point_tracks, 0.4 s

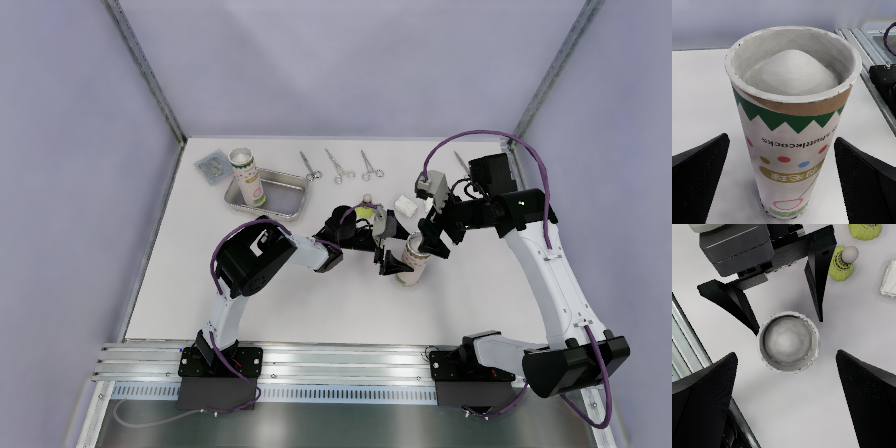R 204 19 812, -62 11 78, 46 -75 48, 80. L 187 71 922, 99 12 -8, -14 85 -51, 83. Camera 963, -1 -52 -86
0: (477.9, 227.0, 0.719)
1: (420.2, 250.5, 0.788)
2: (435.5, 216.1, 0.836)
10: (362.9, 246.3, 0.931)
11: (409.5, 270.9, 0.895)
12: (411.1, 234.7, 0.948)

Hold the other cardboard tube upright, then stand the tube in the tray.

0: (477.4, 226.6, 0.718)
1: (419.6, 249.6, 0.788)
2: (435.4, 215.1, 0.835)
10: (368.7, 249.0, 0.934)
11: (415.1, 274.2, 0.899)
12: (416.6, 238.0, 0.953)
